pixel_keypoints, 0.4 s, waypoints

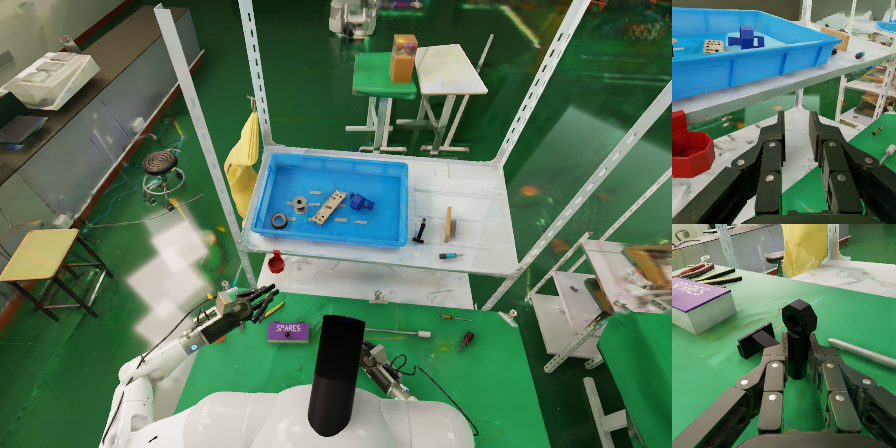R 46 426 1283, -63 -51 59, 78 -38 50, 16. L -198 209 1086, 79 -47 40, 62 57 -55, 19. Camera 1281, 3 -65 -76

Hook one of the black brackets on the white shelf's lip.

R534704501511672504515667498 L404630500442606498434591502
